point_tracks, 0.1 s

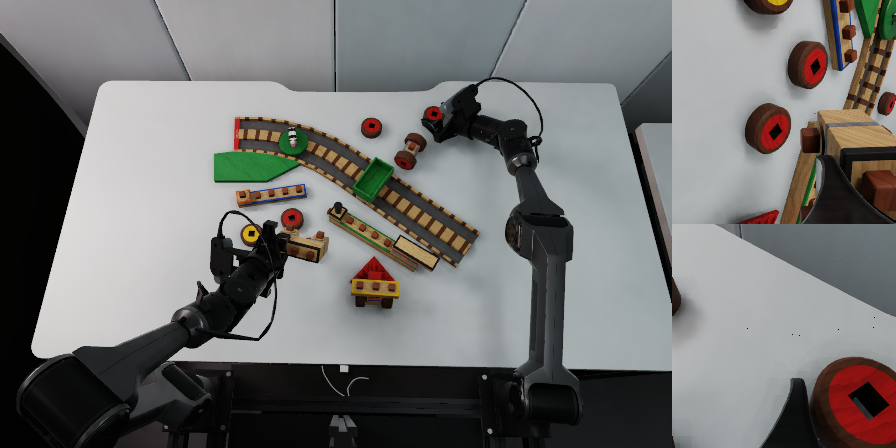R 249 -273 1113, -57 -41 71, 75 -61 24, 65. L -104 42 866, 29 -31 90, 14 -92 -36, 31. Camera 954, 0 -37 -93
0: (474.0, 127.0, 1.027)
1: (424.0, 124.1, 1.102)
2: (447.8, 105.2, 1.123)
10: (254.0, 270.8, 0.757)
11: (283.5, 233.5, 0.856)
12: (281.0, 257.4, 0.875)

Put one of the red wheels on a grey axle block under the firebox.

0: (473.4, 127.1, 1.028)
1: (427.4, 121.1, 1.106)
2: (442.9, 108.6, 1.120)
10: (254.0, 270.8, 0.757)
11: (283.1, 237.3, 0.859)
12: (281.4, 253.6, 0.872)
